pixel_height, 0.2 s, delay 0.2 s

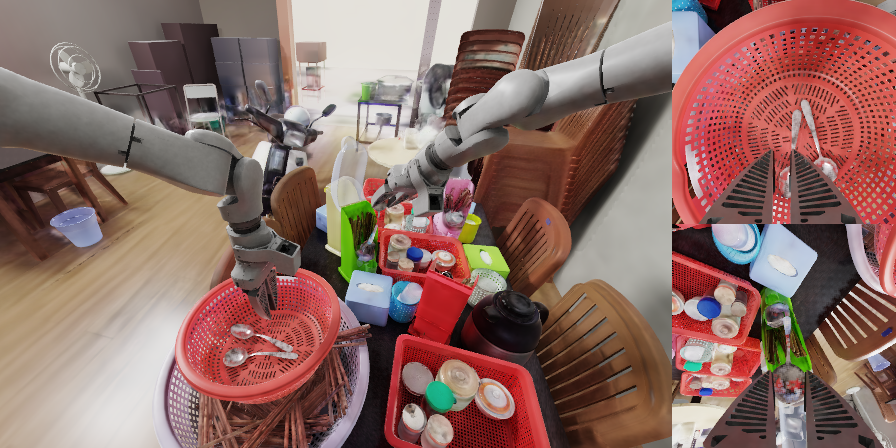R 130 387 638, -32 76 56, -94 -18 -29, 41. L -152 536 398, 4 100 -4, -27 -3 -96, 20. Base. Camera 746, 0 58 81, 100 -1 0

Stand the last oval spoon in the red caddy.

R381203353507491495459 L267314200498504503499 B500500500
